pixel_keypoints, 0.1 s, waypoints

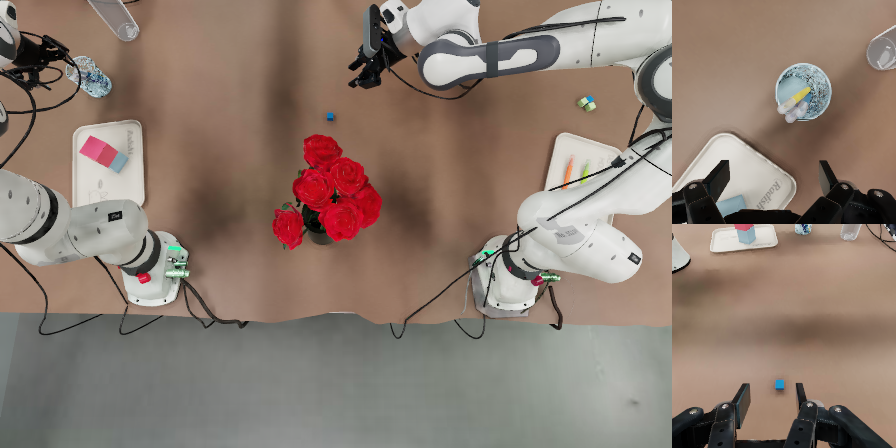R 47 -407 1010, -63 18 75, -1 -97 22, 50. L -784 -421 1048, 2 8 100, 67 -74 4, 89. Camera 1122, 0 -23 -97

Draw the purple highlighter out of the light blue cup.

R549243498517296497517259499 L192240501241254499215295502
